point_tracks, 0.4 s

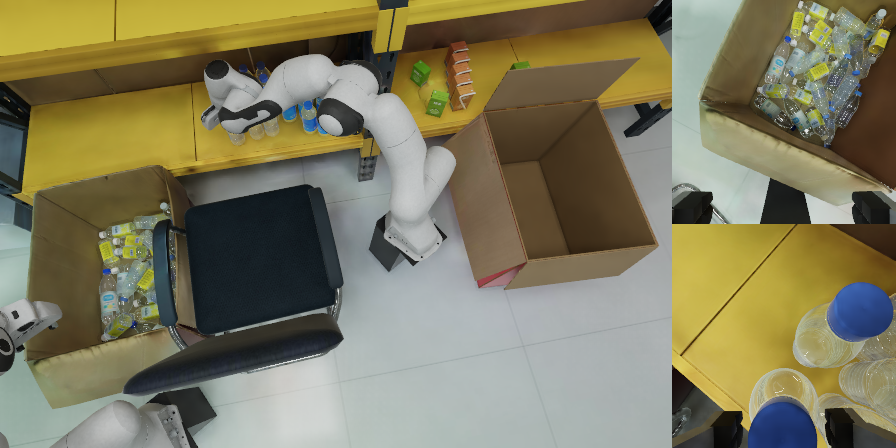R -390 -393 1403, -15 21 97, 67 -70 25, 47. L -781 293 1006, 0 36 93, 78 -58 22, 78. Camera 1734, 0 -34 -94
0: (224.2, 98.4, 1.287)
1: (221.6, 121.5, 1.395)
2: (235.3, 109.8, 1.412)
10: (-2.2, 331.9, 0.894)
11: (53.3, 324.5, 1.017)
12: (17.2, 348.9, 0.995)

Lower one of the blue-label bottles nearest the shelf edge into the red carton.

0: (234.5, 90.7, 1.244)
1: (231.3, 116.5, 1.351)
2: (246.4, 103.6, 1.369)
